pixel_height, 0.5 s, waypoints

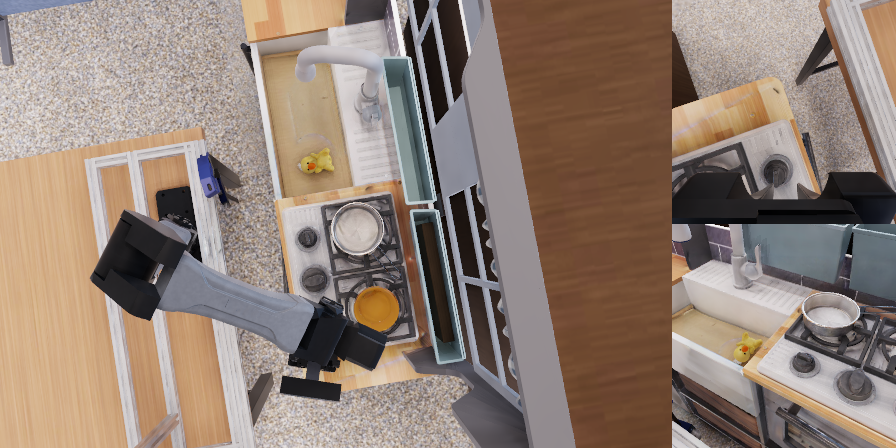R -36 914 -128, -12 93 -34, -98 -7 16, 28. Camera 962, 0 100 5, 100 0 0

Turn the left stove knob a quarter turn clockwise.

R321320053502500494500
